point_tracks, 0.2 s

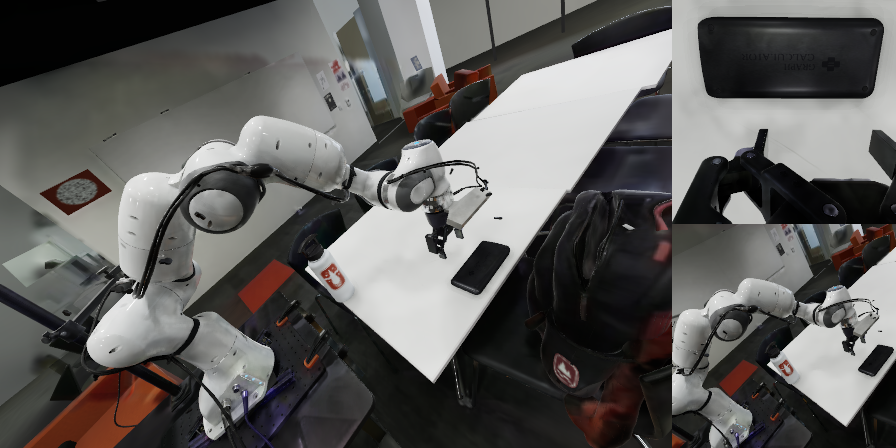R 355 74 688, 47 76 44, -72 62 -30, 83. Camera 615, -48 -76 -44
0: (441.7, 217.7, 0.635)
1: (461.6, 237.3, 0.704)
2: (442.5, 259.4, 0.673)

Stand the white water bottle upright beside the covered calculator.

0: (440.3, 217.8, 0.634)
1: (460.4, 237.0, 0.703)
2: (441.2, 259.5, 0.673)
